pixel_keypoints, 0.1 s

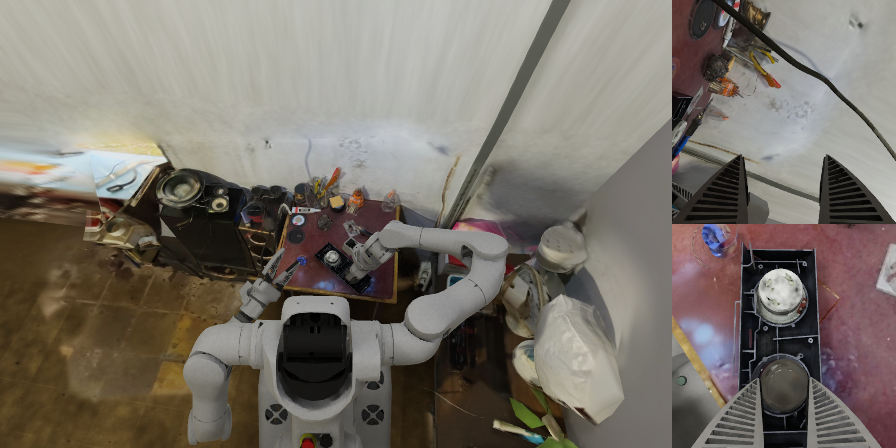R 68 191 1416, -19 36 91, 68 -62 39, 47. L -168 122 1296, 57 -78 25, -48 -56 -67, 79. Camera 1349, 1 -53 -85

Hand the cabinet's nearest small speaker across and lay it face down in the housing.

R525561500511583498524563501 L433592500445539497462562503
